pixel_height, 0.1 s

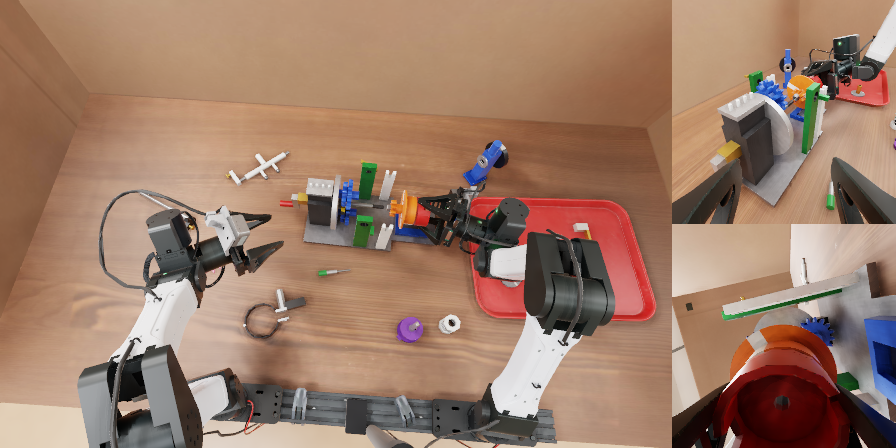R 201 773 368, -92 5 38, -4 97 -24, 63. L -114 687 281, 89 14 44, 45 -1 -89, 59. Camera 868, 1 92 40, 100 -2 0

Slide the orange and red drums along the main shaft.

R419211094499500500485 L272232181500500500501
